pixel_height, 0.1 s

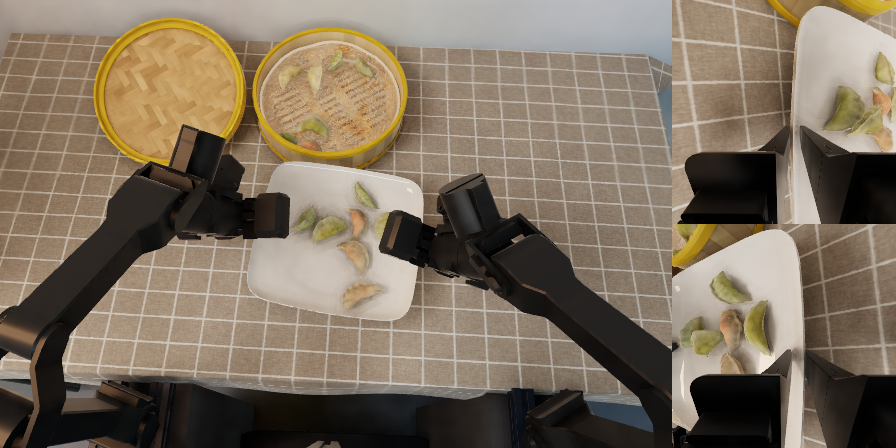R 126 745 261, -39 84 37, 87 47 -16, 8. L -115 742 300, 46 86 23, 89 -43 -14, 8. Camera 801, 1 93 38, 100 -1 0

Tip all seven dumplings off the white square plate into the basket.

R416244070501500501492 L258219074501500500492
